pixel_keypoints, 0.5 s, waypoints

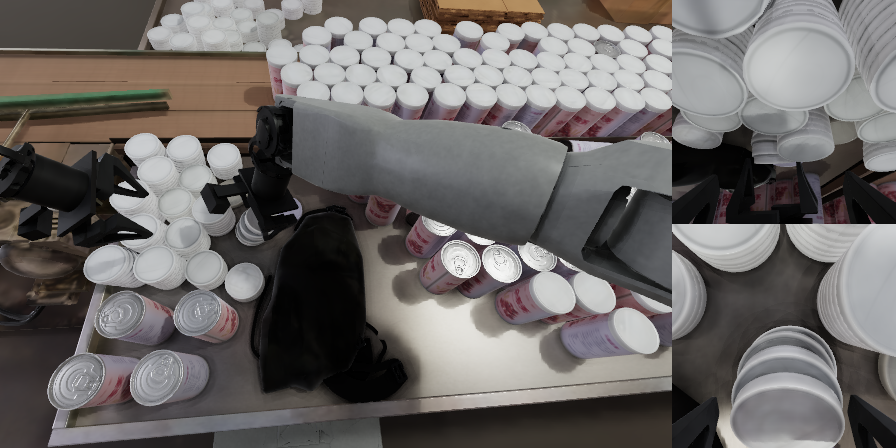R -147 -9 569, -37 59 72, -51 -78 37, 78. L -305 -17 468, 39 28 88, -32 -85 42, 76. Camera 550, 6 -46 -89

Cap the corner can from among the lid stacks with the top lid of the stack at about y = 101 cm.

R441426509438519510418464506 L212438500305445502309525498
